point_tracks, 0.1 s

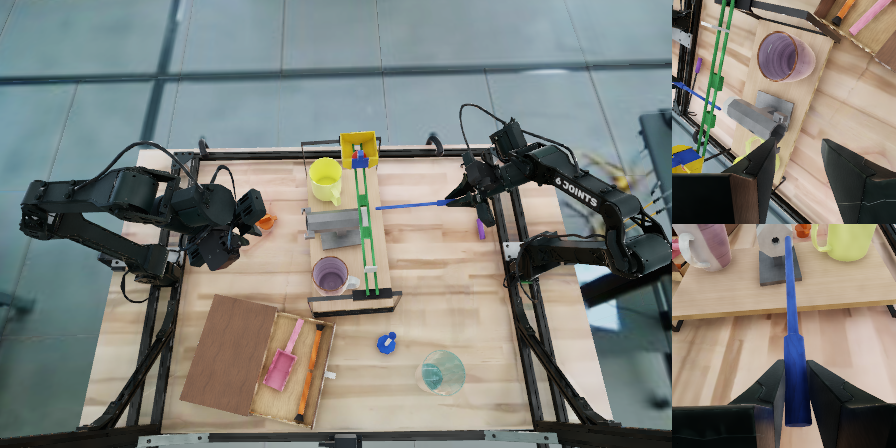R 279 -56 992, -79 35 51, -7 -87 49, 13. L -165 24 789, 56 24 79, -76 54 37, 30. Camera 1036, -2 -40 -92
0: (499.6, 181.2, 0.931)
1: (452.1, 206.8, 0.984)
2: (449.3, 195.2, 1.001)
10: (199.5, 221.3, 0.694)
11: (241.9, 243.3, 0.799)
12: (259.5, 229.7, 0.780)

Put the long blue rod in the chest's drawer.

0: (513.0, 177.3, 0.882)
1: (463.8, 203.1, 0.949)
2: (462.5, 196.2, 0.959)
10: (199.7, 221.3, 0.694)
11: (241.9, 243.3, 0.799)
12: (259.7, 229.6, 0.780)
